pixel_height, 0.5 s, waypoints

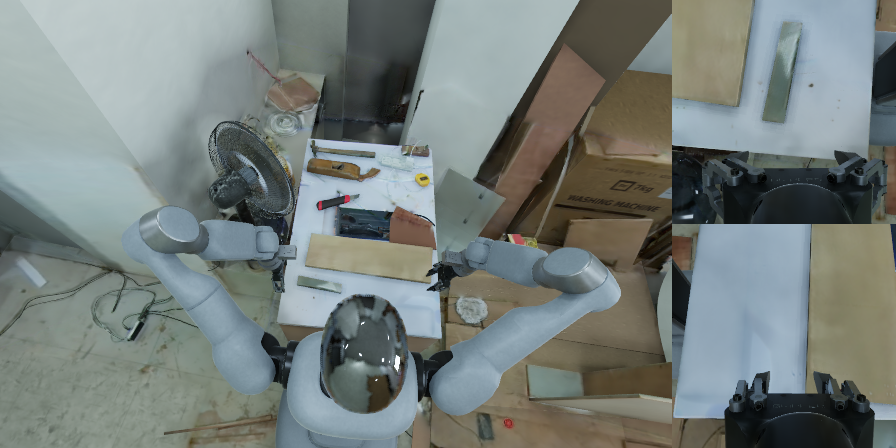R 365 1265 451, -34 94 3, 8 0 100, 53. L -157 1243 454, 14 99 0, 0 0 -100, 101. Camera 1343, 2 88 48, 100 -2 0

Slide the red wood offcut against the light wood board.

R442286112500500501549 L286279100500500500501
